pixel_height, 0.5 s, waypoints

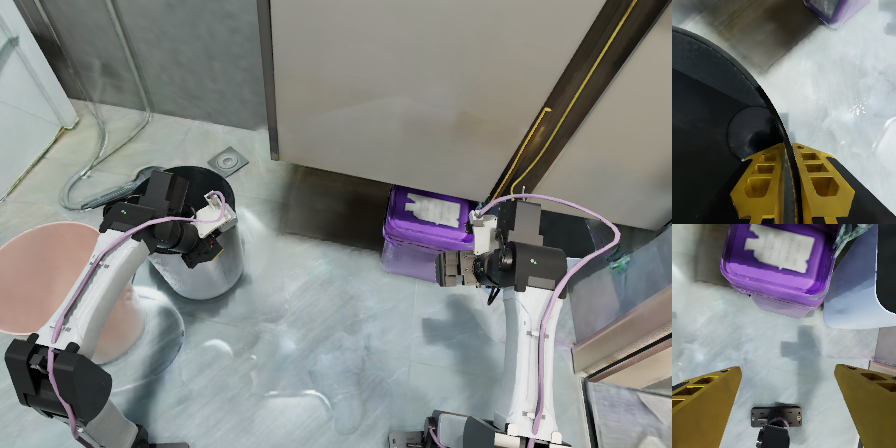R 302 700 396, -1 89 46, 100 -1 5, 94. L -213 772 476, 39 85 35, 63 3 -78, 6. Camera 1010, 5 82 58, 100 -6 0

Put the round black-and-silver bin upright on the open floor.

R470270310 L214243248503500499539
